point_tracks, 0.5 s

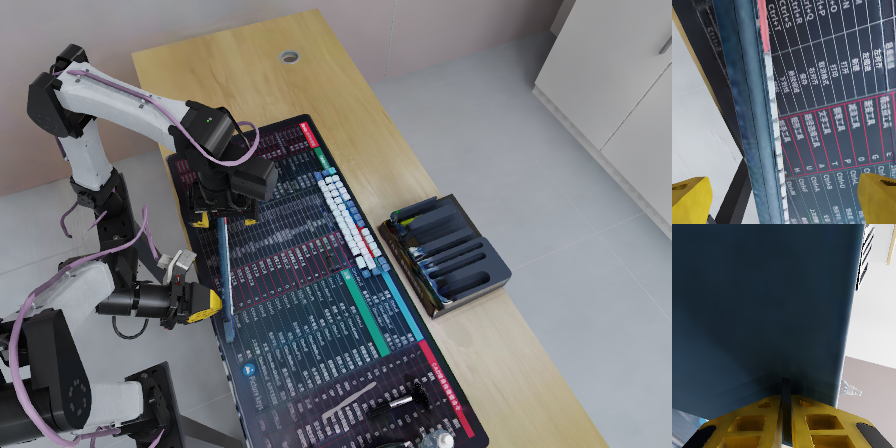R -223 150 801, 87 16 46, 47 -53 -71, 4. L -215 -7 852, -11 52 85, 99 -6 16, 71. Camera 884, 1 -51 -86
0: (145.4, 300.5, 0.746)
1: (213.6, 307.8, 0.810)
2: (217.1, 302.7, 0.793)
10: (218.8, 184.2, 0.750)
11: (250.0, 219.1, 0.859)
12: (202.4, 221.8, 0.845)

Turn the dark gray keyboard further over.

0: (145.4, 300.5, 0.746)
1: (213.8, 307.4, 0.809)
2: (216.8, 303.2, 0.794)
10: (219.8, 195.0, 0.776)
11: (245.2, 228.7, 0.886)
12: (199.0, 229.5, 0.867)
